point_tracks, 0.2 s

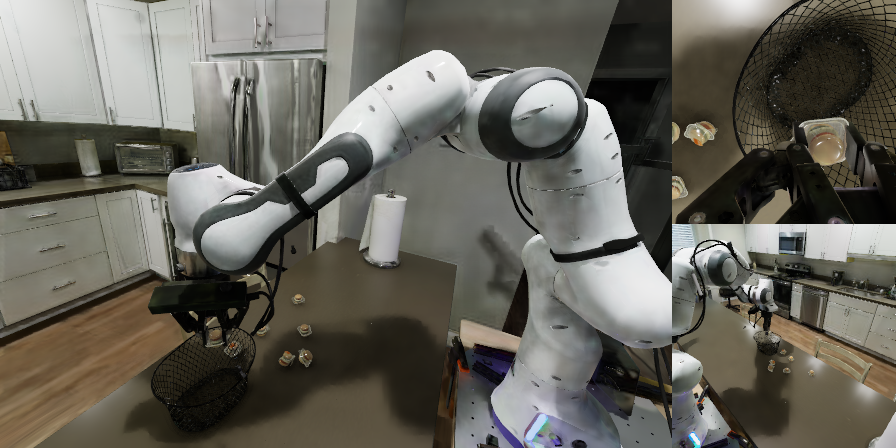R -242 231 546, -7 93 36, -98 1 -21, 31. Camera 575, 8 -94 -34
0: (209.9, 288.5, 0.503)
1: (229.5, 337.6, 0.552)
2: (202.1, 340.2, 0.541)

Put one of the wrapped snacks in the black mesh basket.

0: (205.1, 325.2, 0.517)
1: (225.7, 361.8, 0.583)
2: (200.1, 364.6, 0.572)
